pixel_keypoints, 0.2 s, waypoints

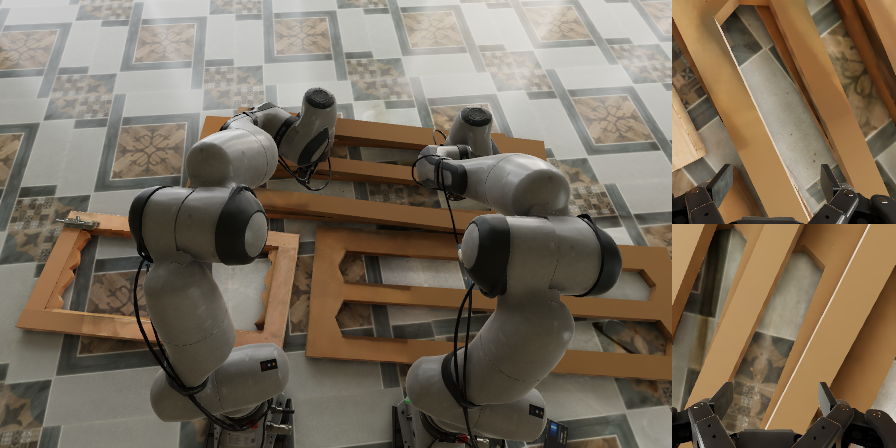R 333 -121 1231, 5 36 93, 31 88 -35, 89. L -65 -162 1231, -9 35 93, 53 -78 34, 89. Camera 1187, 2 -48 -88

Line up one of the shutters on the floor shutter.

R613399548600410544609453539 L491378556496391551482431547
